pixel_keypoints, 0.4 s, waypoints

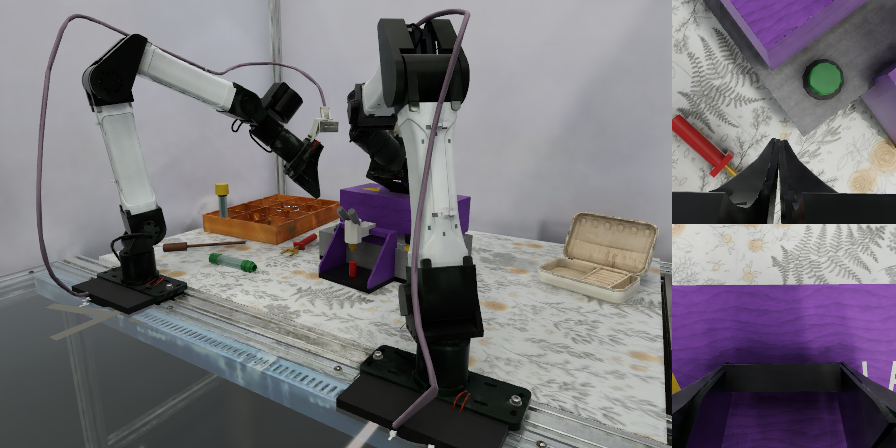R 147 -87 1003, 57 31 76, 75 17 -64, 60. L -43 -77 1032, 75 58 31, 20 24 -95, 2. Camera 350, -1 -97 -26

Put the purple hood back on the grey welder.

R539418506558448493573451519 L440400500482451503480450497
